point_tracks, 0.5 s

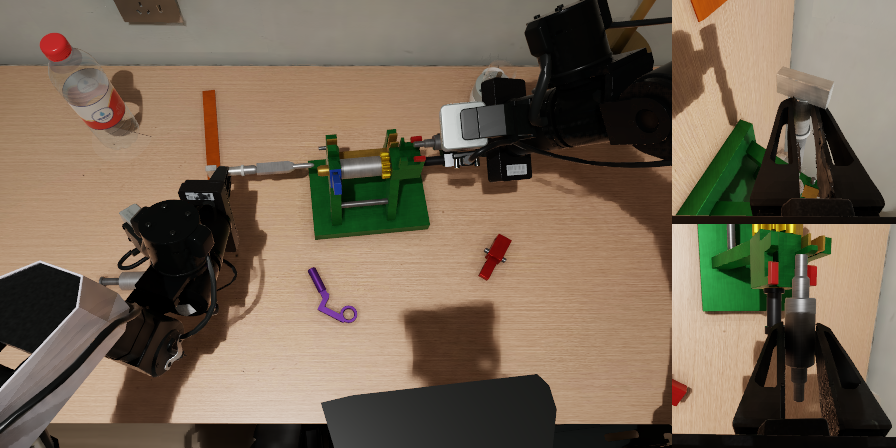R 140 -98 593, -54 1 84, -9 -99 -5, 18. L -146 -61 659, 8 -73 67, -3 -68 -73, 12. Camera 683, 0 -37 -93
0: (546.7, 121.9, 0.492)
1: (456.9, 156.7, 0.594)
2: (454.2, 124.3, 0.592)
10: (200.3, 247.5, 0.578)
11: (221.7, 167.9, 0.648)
12: (226.4, 186.0, 0.671)

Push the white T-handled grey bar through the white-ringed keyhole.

0: (546.7, 121.9, 0.492)
1: (456.3, 149.1, 0.593)
2: (454.9, 132.0, 0.592)
10: (206.9, 246.3, 0.578)
11: (228.7, 169.8, 0.651)
12: (231.6, 181.2, 0.666)
